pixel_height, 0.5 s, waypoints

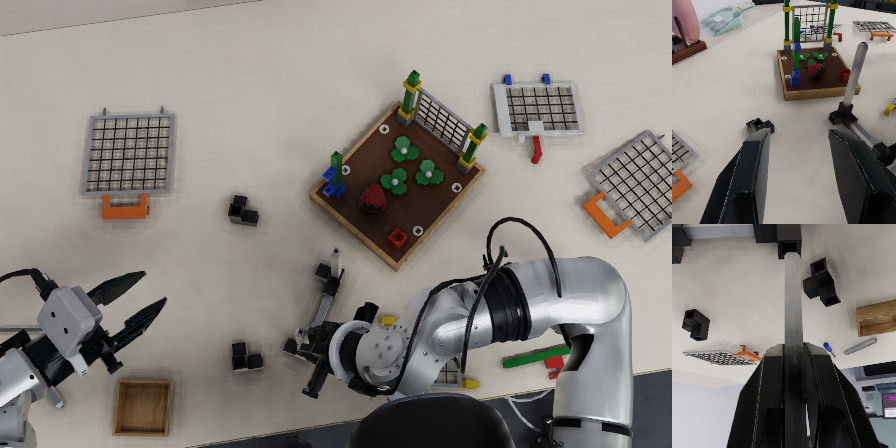R -32 820 111, -55 81 21, -39 -3 -92, 10. L -200 764 156, 71 28 64, 67 0 -74, 33. Camera 938, 0 96 29, 100 0 0

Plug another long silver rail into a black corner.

R306342118505498499490 L147291175500500500501
